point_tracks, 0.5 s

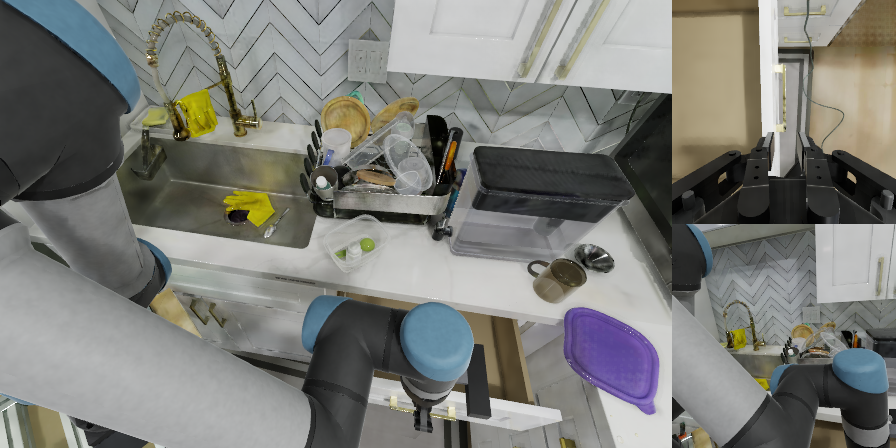R 151 303 555, 14 63 76, -17 78 -61, 24. Camera 678, 0 -63 -77
0: (425.7, 376.4, 0.463)
1: (420.7, 380.2, 0.568)
2: (420.6, 407.4, 0.542)

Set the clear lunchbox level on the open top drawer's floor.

0: (424.4, 354.3, 0.465)
1: (417.7, 362.6, 0.570)
2: (418.6, 389.0, 0.543)
